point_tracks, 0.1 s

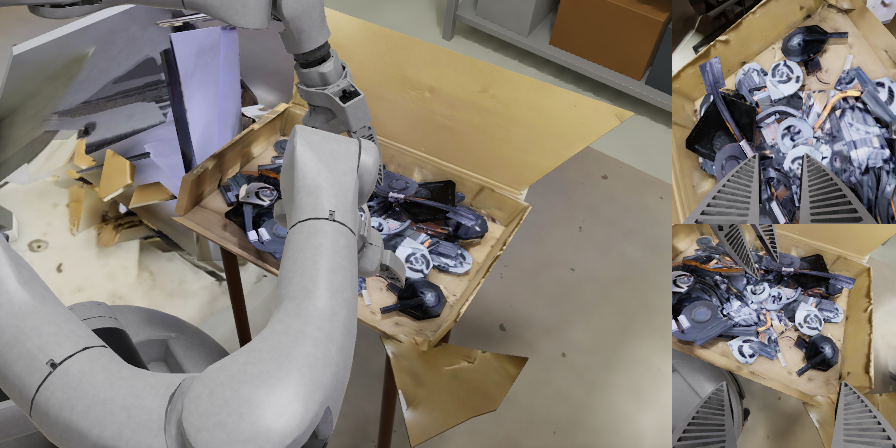R 29 71 1116, 15 33 93, 97 11 -20, 118. L 46 -66 1328, 33 77 56, -83 52 -23, 45. Camera 1124, 0 -61 -79
0: (344.4, 248.8, 1.004)
1: (309.2, 268.4, 1.130)
2: (405.4, 279.9, 1.102)
10: (340.6, 124.9, 1.262)
11: (347.8, 194.3, 1.321)
12: (379.3, 174.9, 1.336)

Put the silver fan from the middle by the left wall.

0: (344.4, 248.9, 1.004)
1: (308.7, 268.4, 1.130)
2: (406.0, 280.0, 1.102)
10: (334.1, 130.8, 1.265)
11: (331.4, 198.1, 1.335)
12: (374.8, 179.3, 1.342)
